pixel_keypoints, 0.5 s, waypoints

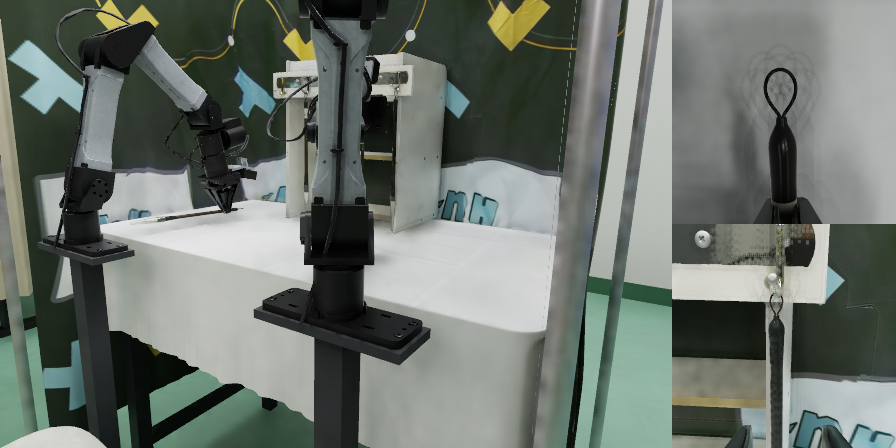R 85 -225 909, 49 -33 80, 87 9 -49, 24. L -283 -42 1190, 15 92 36, 73 14 -67, 7. Camera 237, 1 -98 -20

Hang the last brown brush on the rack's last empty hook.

R515343500534330499552329502 L379315416412368461407368456
